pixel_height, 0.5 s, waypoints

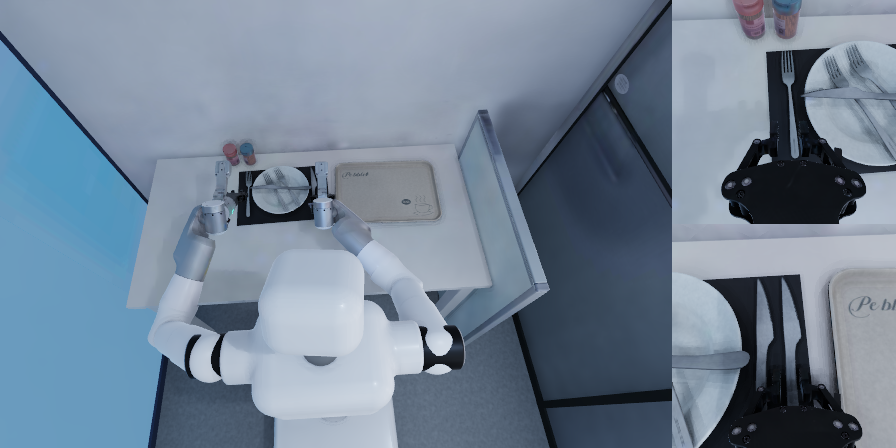R -60 1148 734, -5 71 71, 100 0 7, 21. L -346 1046 679, -2 67 74, 100 0 3, 21. Camera 1165, -1 88 47, 100 1 0

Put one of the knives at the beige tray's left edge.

R323196016500500500479 L237194119500500500499
